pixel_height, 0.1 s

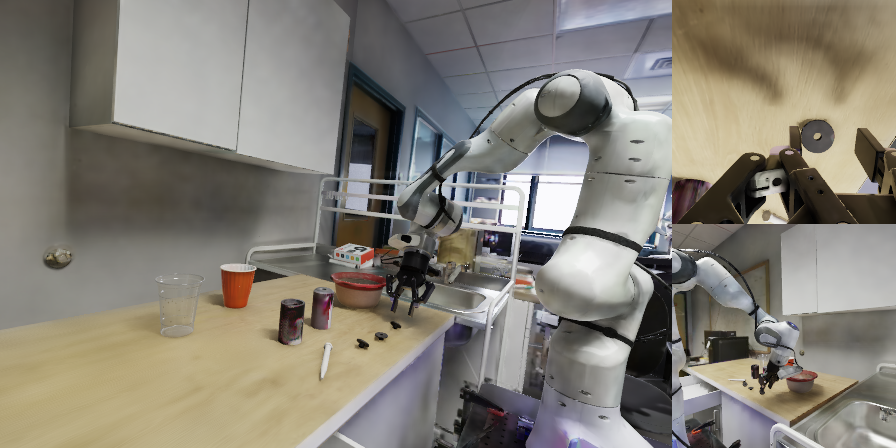R 207 270 870, -25 87 -42, 83 -3 -55, 46. Camera 464, 1 6 100, 100 -9 0

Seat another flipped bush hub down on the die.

R401308201501500502501
